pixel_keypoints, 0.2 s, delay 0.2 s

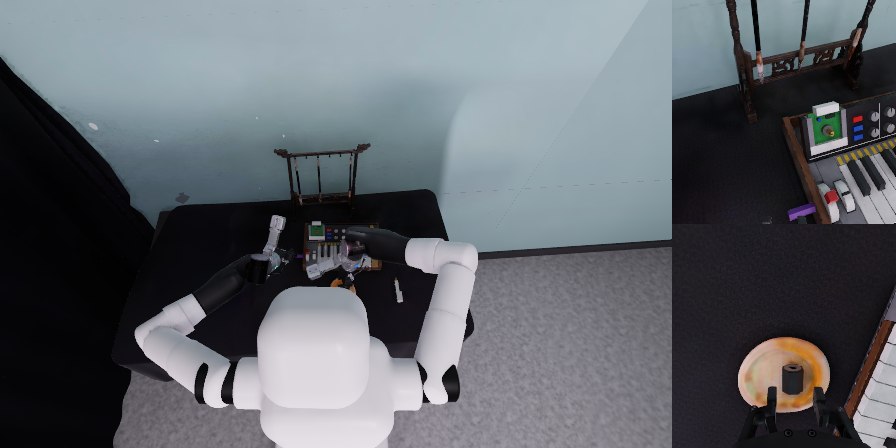R 24 214 1296, -16 58 80, -29 -80 52, 36. L -184 100 1320, 21 -16 96, 96 23 -17, 25. Camera 1257, -1 -57 -82

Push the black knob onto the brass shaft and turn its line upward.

R513563500510599498504575502 L435553492456541490443535492
